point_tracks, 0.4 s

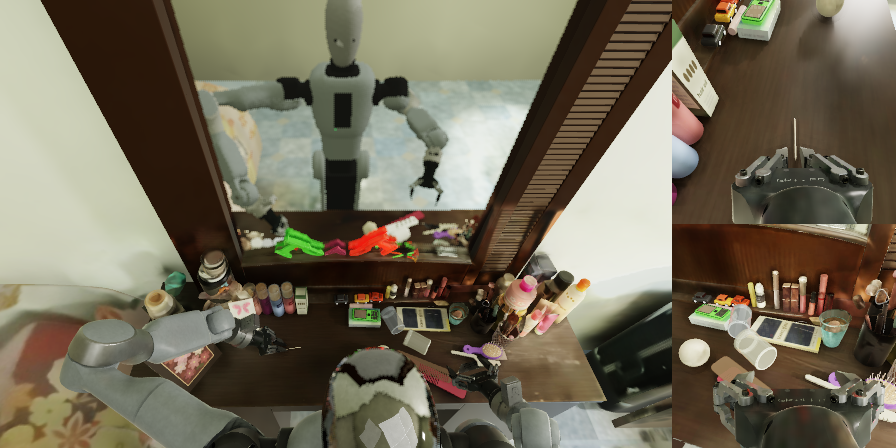R 386 421 1107, -23 -20 95, 96 -20 19, 102. L -175 424 1238, 58 45 68, 18 75 -64, 17. Camera 1228, 1 -65 -76
0: (486.2, 385.3, 0.993)
1: (443.7, 366.5, 1.095)
2: (479.1, 355.7, 1.119)
10: (259.9, 339.5, 1.156)
11: (285.5, 352.7, 1.226)
12: (284.6, 342.4, 1.249)

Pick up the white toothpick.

0: (468.6, 377.9, 1.006)
1: (426.9, 358.5, 1.094)
2: (453.4, 354.2, 1.135)
10: (260.0, 339.9, 1.158)
11: (285.4, 350.7, 1.234)
12: (284.9, 345.1, 1.246)
